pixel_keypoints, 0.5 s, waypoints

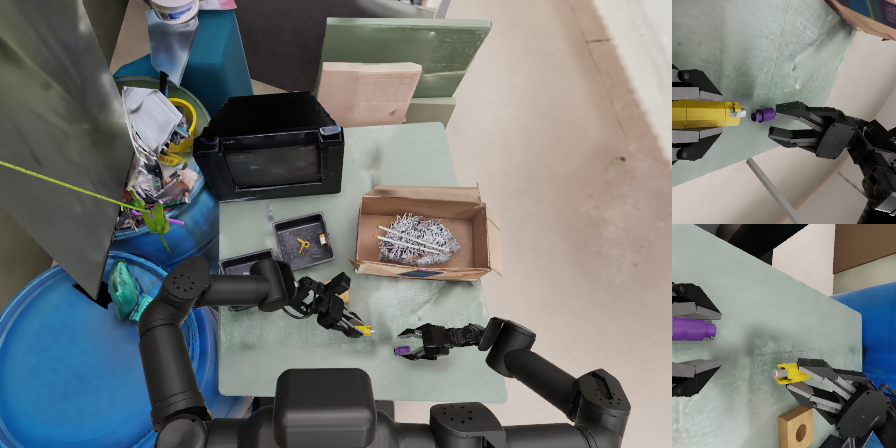R 194 343 1225, -76 29 58, -7 -93 37, 41. L 61 297 1230, 77 56 30, -12 59 -80, 26. Camera 1314, 2 -38 -92

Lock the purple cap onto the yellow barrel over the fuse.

R612680506572706495570668499 L488624500521660509522651492
